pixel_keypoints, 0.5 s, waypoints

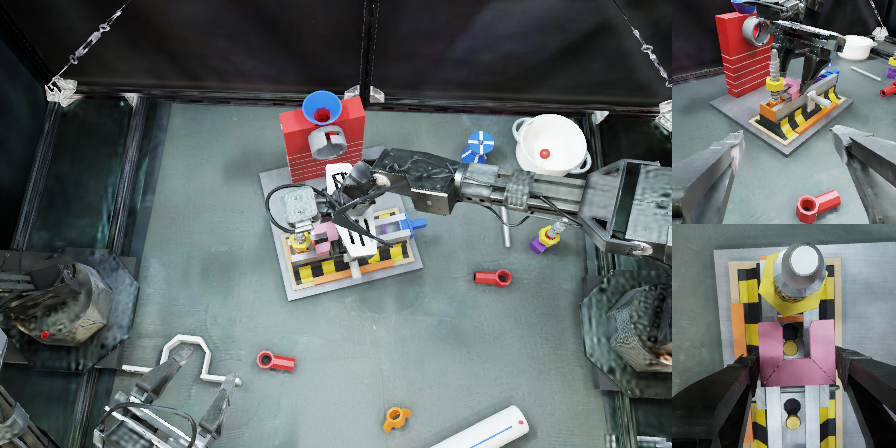R -11 19 908, -38 41 83, -24 -91 34, 47. L -168 189 741, 51 -78 37, 86 46 -22, 58. Camera 943, 0 -36 -93

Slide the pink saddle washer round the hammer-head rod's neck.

R521475508494532516490512500 L317837501399736500350689501
